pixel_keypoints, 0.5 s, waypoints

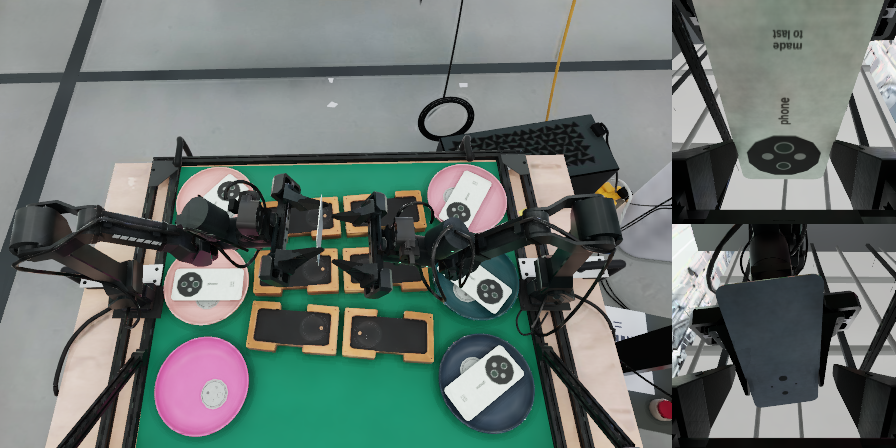R 3 26 745, -92 -15 -36, 1 91 -42, 80. L -26 5 700, 91 -7 -40, 8 -93 35, 74. Camera 989, -2 -42 -91

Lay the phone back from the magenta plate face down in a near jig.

R562536500502484500502563500 L426517493487477488486521503
